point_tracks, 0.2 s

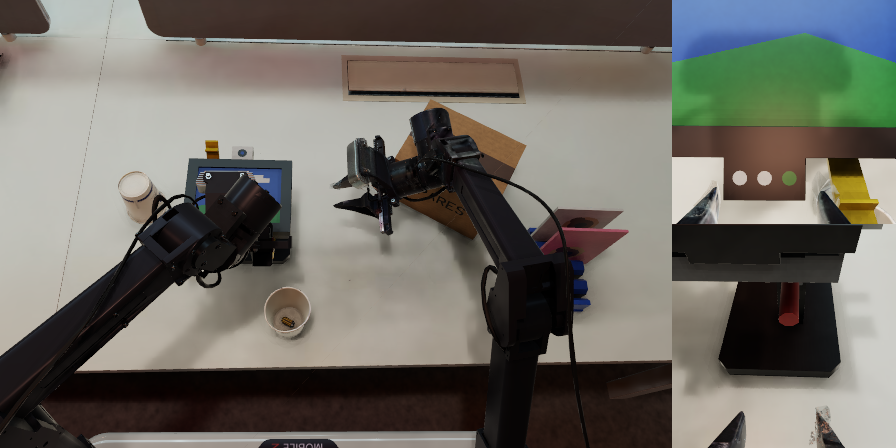R 8 -49 939, -89 22 40, -4 -91 41, 35. L -151 26 839, -5 -1 100, 100 1 5, 49. Camera 957, 6 -41 -91
0: (408.1, 177.5, 0.892)
1: (341.7, 209.8, 0.928)
2: (340.4, 181.0, 0.951)
10: (224.2, 245.0, 0.719)
11: (258.9, 241.6, 0.841)
12: (212.9, 241.5, 0.838)

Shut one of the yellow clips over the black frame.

0: (408.1, 177.5, 0.892)
1: (341.7, 210.1, 0.928)
2: (340.3, 180.7, 0.951)
10: (222.7, 261.4, 0.705)
11: (257.1, 256.6, 0.827)
12: (211.1, 256.2, 0.823)
